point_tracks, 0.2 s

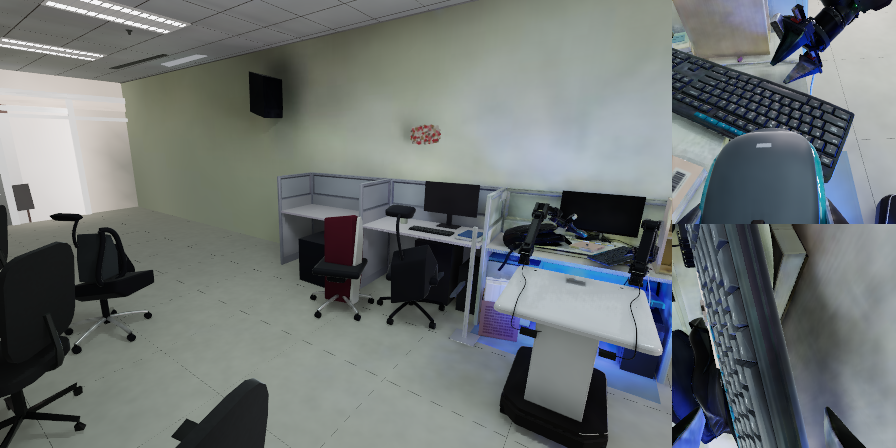R 2051 253 2398, 0 16 99, -1 99 -16, 61. L 1804 54 2550, 72 56 -42, -61 20 -77, 59. Camera 901, 0 -97 -24
0: (641.7, 258.8, 2.280)
1: (625.9, 254.1, 2.405)
2: (627.4, 265.5, 2.392)
10: (560.6, 222.3, 2.600)
11: (576.1, 232.4, 2.519)
12: (576.8, 230.1, 2.580)

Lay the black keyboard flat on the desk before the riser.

0: (641.8, 259.0, 2.280)
1: (626.5, 254.4, 2.405)
2: (628.1, 266.0, 2.391)
10: (560.5, 222.3, 2.600)
11: (576.3, 231.7, 2.535)
12: (576.6, 230.6, 2.565)
